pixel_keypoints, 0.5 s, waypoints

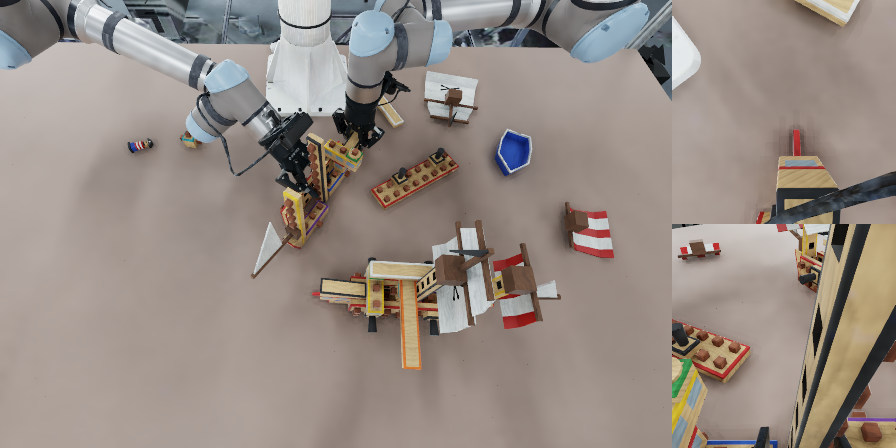R -37 -91 744, 61 65 45, -53 76 -37, 51. L 50 -209 819, -5 44 90, 84 50 -20, 32. Camera 704, 5 -42 -91

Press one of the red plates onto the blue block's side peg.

R452390503493432500479460504 L524333499522386504515381496
